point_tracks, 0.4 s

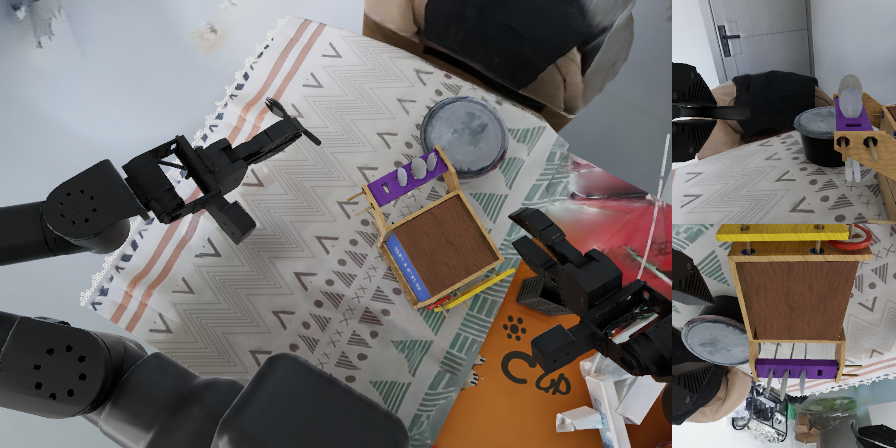R 290 8 814, -37 -51 77, -31 -72 -62, 56. L -70 -154 847, 71 -50 50, -36 35 86, 13. Camera 1035, 0 -21 -98
0: (575.8, 273.9, 0.721)
1: (522.5, 245.6, 0.837)
2: (518.0, 211.3, 0.790)
10: (233.8, 162.2, 0.786)
11: (290.1, 135.0, 0.861)
12: (295.9, 124.8, 0.833)

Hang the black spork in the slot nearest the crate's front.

0: (575.8, 274.0, 0.720)
1: (522.5, 245.8, 0.837)
2: (518.0, 211.2, 0.790)
10: (259.8, 181.0, 0.778)
11: (317.9, 146.5, 0.837)
12: (324.5, 146.5, 0.821)
